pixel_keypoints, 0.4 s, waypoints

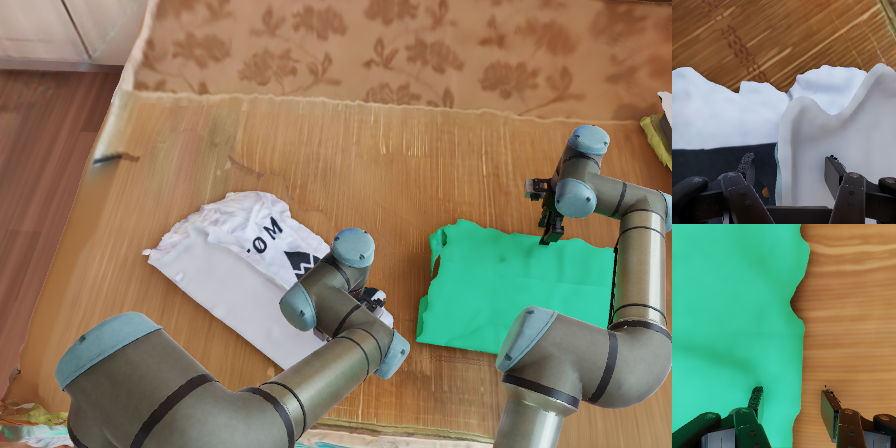R 513 21 1404, -2 62 79, 14 -78 61, 50. L -2 224 1240, -10 60 79, -64 57 -52, 61. Camera 1257, 0 -50 -86

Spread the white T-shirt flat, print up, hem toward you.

R722467502708531502705498502 L505614503488671504510637501
